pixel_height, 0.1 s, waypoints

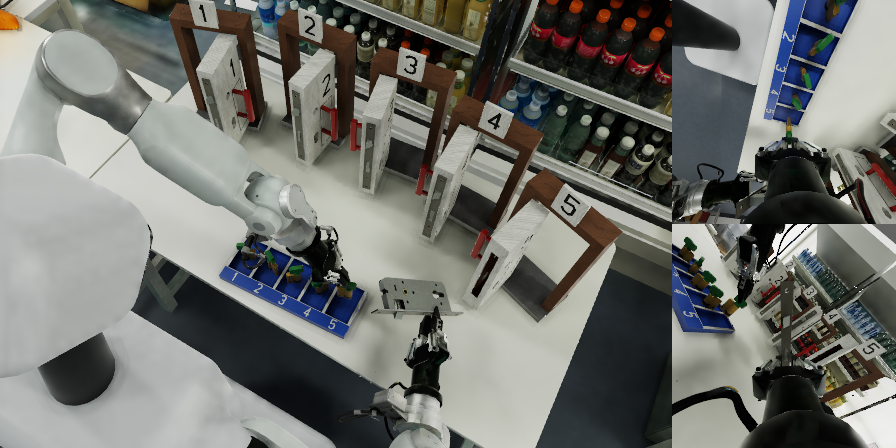R 189 1055 416, 20 19 96, 59 -81 3, 20. L 22 1072 484, 47 88 -9, 19 0 98, 9. Camera 1179, 0 86 51, 100 0 0

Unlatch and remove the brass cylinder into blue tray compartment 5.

R434312127506510516480 L347286098499498500491
